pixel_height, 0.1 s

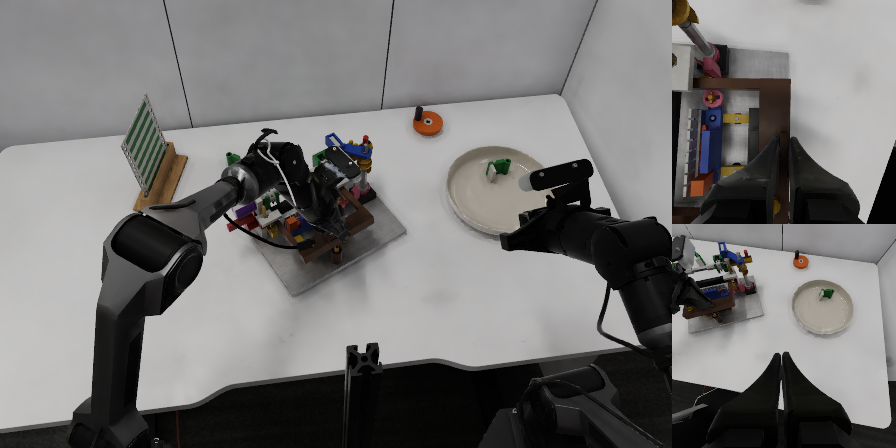R 263 739 518, -23 71 67, 95 2 30, 0. L 8 932 638, 42 90 9, 54 -16 -83, 7. Camera 1039, 0 82 57, 100 0 0

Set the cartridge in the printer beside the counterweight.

R528220300500500500500 L338226108501500499493
